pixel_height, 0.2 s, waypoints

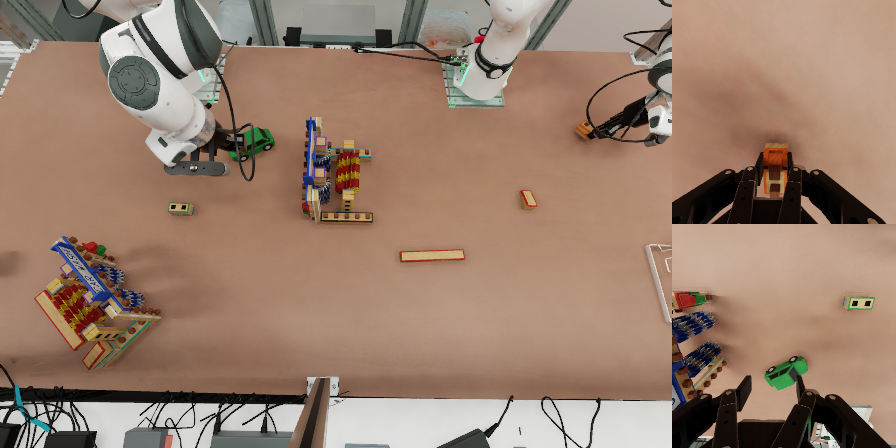R -269 685 423, 2 96 27, -100 1 3, 60. L 866 895 626, -16 97 19, -77 0 -64, 32. Camera 935, 0 95 32, 100 0 0

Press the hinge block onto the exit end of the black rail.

R212162217493500501528 L601128082501504500468
